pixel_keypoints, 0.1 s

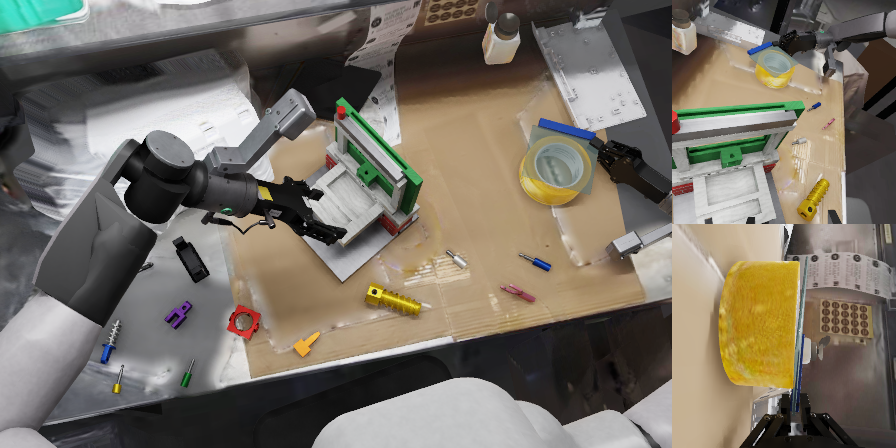R 438 -132 1142, -72 -62 31, -7 -38 -92, 9. L -15 -16 948, 71 16 68, 39 72 -57, 70. Camera 1099, 0 -30 -95

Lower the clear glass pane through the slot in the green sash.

R819446500757386496759378503 L422460500
